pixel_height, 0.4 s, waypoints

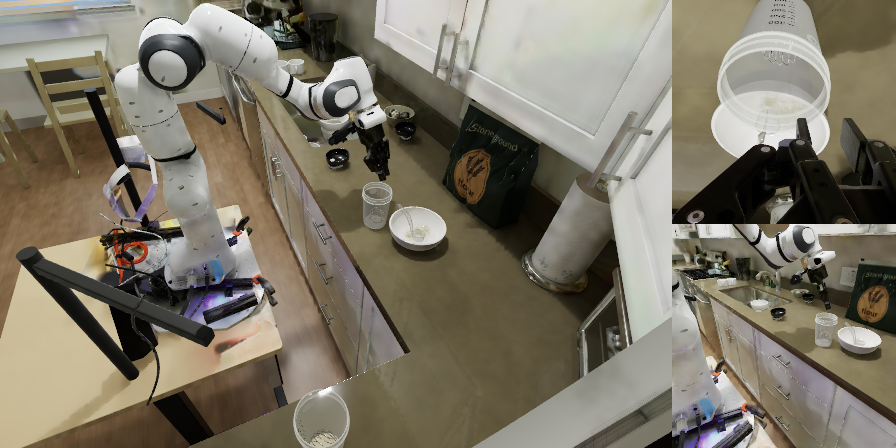R 147 646 909, 34 91 -23, 46 5 89, 30. Camera 1013, 0 69 73, 100 0 0

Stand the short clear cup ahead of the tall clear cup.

R383187320500499500501
